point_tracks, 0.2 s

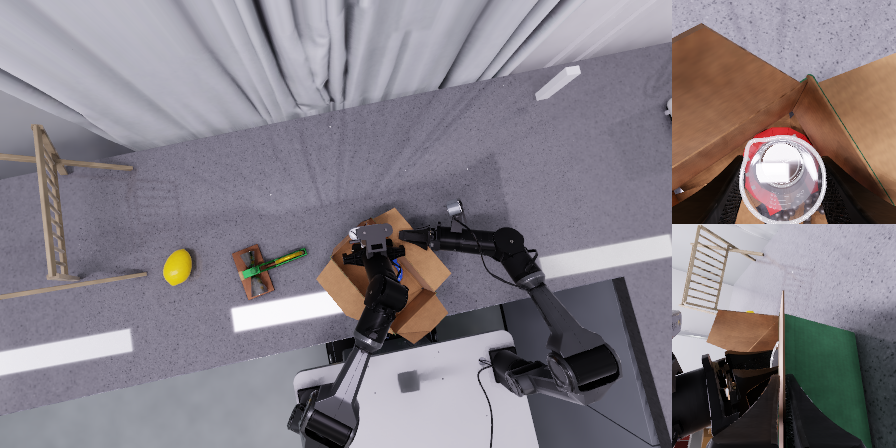R 167 25 752, -96 -8 27, 28 -19 94, 3. L 83 43 788, -7 -40 91, 99 -14 1, 48. Camera 867, 0 -8 -100
0: (457.4, 239.2, 0.720)
1: (404.3, 235.5, 0.742)
2: (405.0, 233.4, 0.763)
10: (377.9, 265.3, 0.679)
11: (381.9, 238.8, 0.789)
12: (355.5, 242.7, 0.788)

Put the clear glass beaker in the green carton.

0: (455.3, 240.3, 0.726)
1: (402.7, 238.5, 0.748)
2: (403.2, 236.7, 0.767)
10: (377.5, 267.3, 0.679)
11: (379.5, 240.9, 0.789)
12: (357.1, 244.2, 0.788)
